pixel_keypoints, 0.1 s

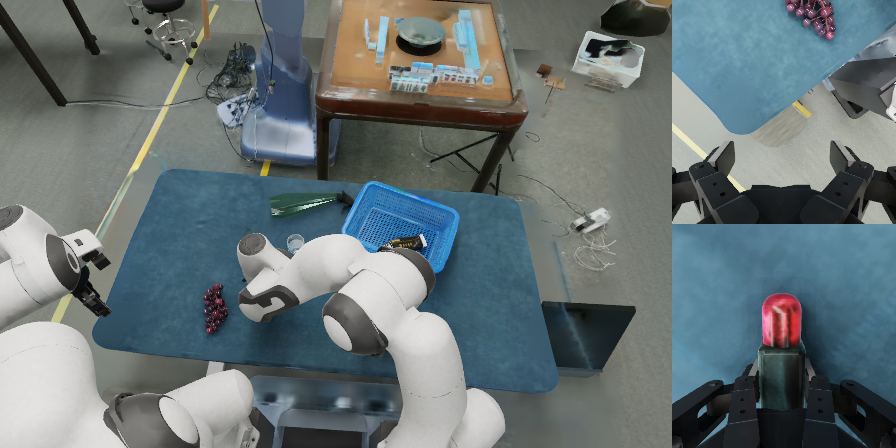R -218 227 1246, -3 54 84, 51 73 -45, 33. L -562 178 927, -1 57 82, 73 57 -39, 85. Camera 1194, 2 -55 -84

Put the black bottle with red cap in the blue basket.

R427581495432602489434610500 L235578500274635500252592500
